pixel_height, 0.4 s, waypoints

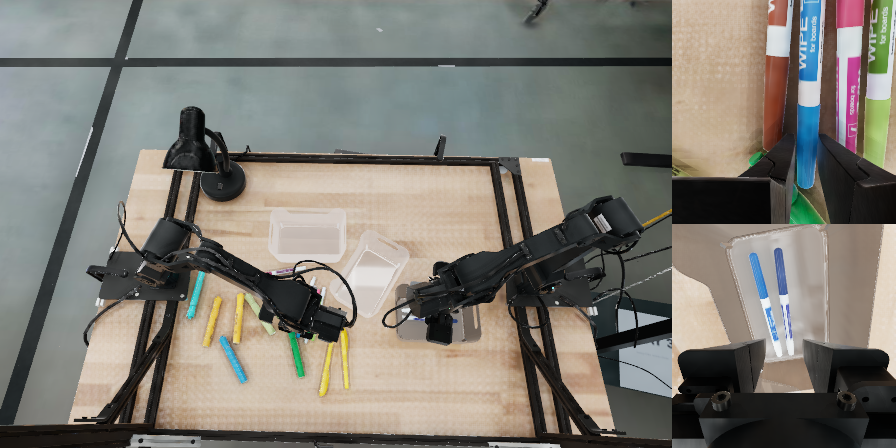R 228 946 231, -11 99 0, -20 -3 -98, 33. L -81 1010 203, -1 100 1, 95 1 -30, 10. Camera 1023, 0 90 43, 100 -1 0

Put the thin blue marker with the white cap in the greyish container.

R404303122478569546501 L304325065498494478490
